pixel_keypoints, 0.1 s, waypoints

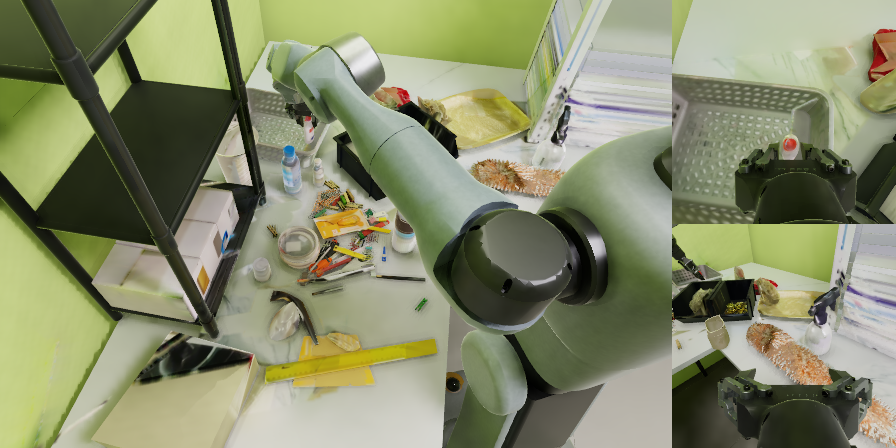R 597 -87 1002, -45 -20 87, 84 -41 35, 103. L -75 -272 1235, 7 23 97, 98 15 -11, 32. Camera 875, 0 -60 -80

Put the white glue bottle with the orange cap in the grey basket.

L468321500477354502470352499
